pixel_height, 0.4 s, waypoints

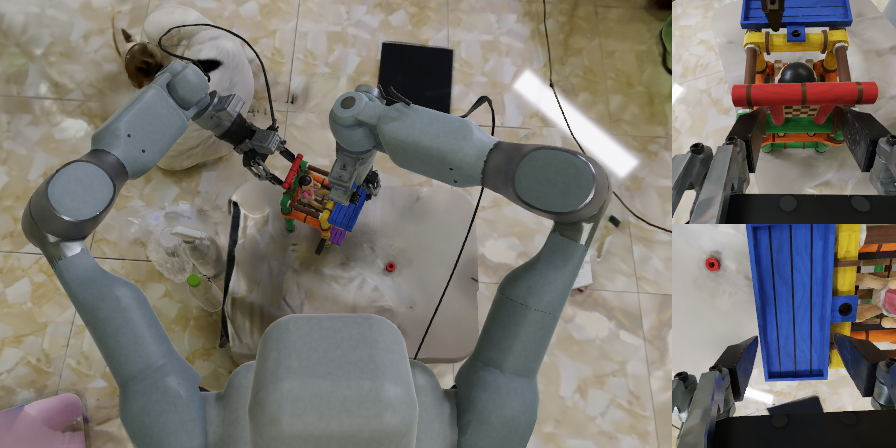R 43 1088 484, 1 100 1, -92 1 40, 63. L -92 1074 518, 65 70 -28, -39 0 -92, 54. Camera 1285, 0 94 35, 100 0 0

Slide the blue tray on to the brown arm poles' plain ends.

R354191205500500500499 L289174216500500500499
